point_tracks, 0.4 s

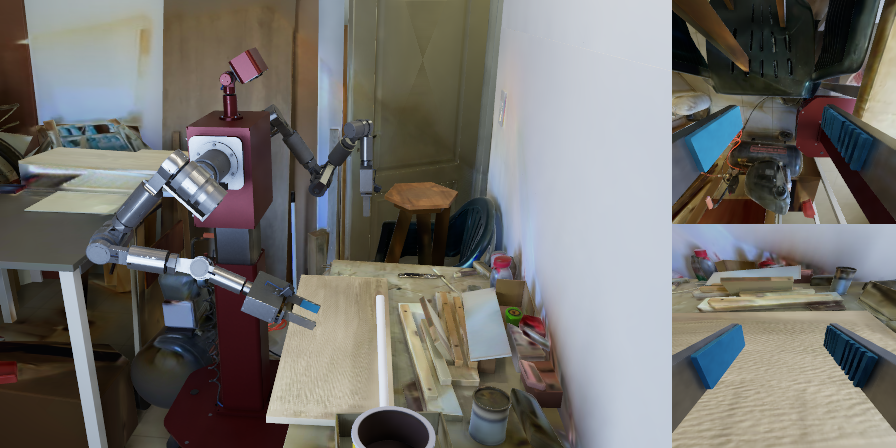R -59 226 1505, 92 40 5, -10 34 -94, 74. L 111 -54 2212, 2 95 32, -7 32 -94, 74. Camera 842, 0 -94 -34
0: (267.1, 296.7, 1.499)
1: (314.5, 306.9, 1.549)
2: (309.3, 325.3, 1.461)
10: (366.6, 176.8, 2.173)
11: (366.4, 213.0, 2.167)
12: (366.9, 205.2, 2.256)

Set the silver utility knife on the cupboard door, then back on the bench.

0: (267.1, 296.4, 1.498)
1: (314.6, 306.6, 1.548)
2: (309.4, 324.9, 1.460)
10: (371.2, 180.3, 2.152)
11: (370.8, 216.8, 2.143)
12: (371.4, 209.4, 2.233)
